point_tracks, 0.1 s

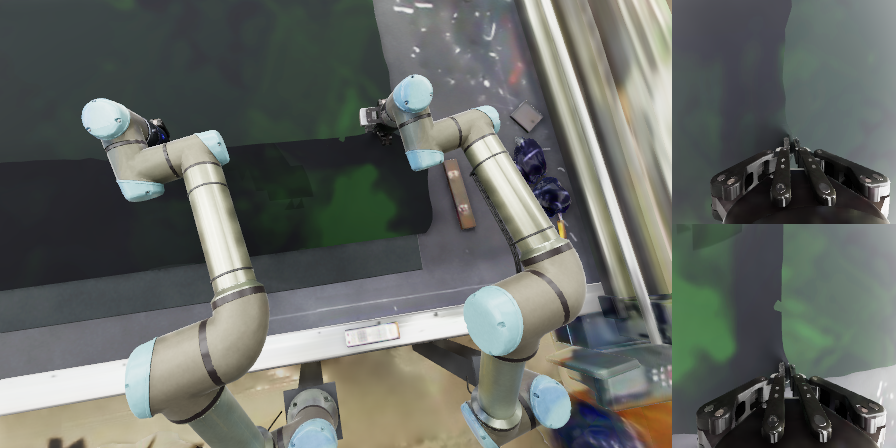R 130 -293 967, -12 -8 99, -12 -99 -9, 9. L -473 -216 905, -12 -6 99, -12 -99 -8, 9. Camera 1057, 8 -20 -98
0: (389.5, 118.4, 0.848)
1: (378.7, 133.2, 0.968)
2: (377.7, 123.6, 0.966)
10: (152.0, 140.5, 0.786)
11: (170.5, 143.6, 0.903)
12: (172.2, 153.9, 0.906)

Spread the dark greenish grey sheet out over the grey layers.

0: (398.5, 121.2, 0.781)
1: (385.2, 133.2, 0.901)
2: (384.6, 126.0, 0.898)
10: (139.3, 145.8, 0.719)
11: (160.8, 147.6, 0.836)
12: (162.2, 155.4, 0.838)
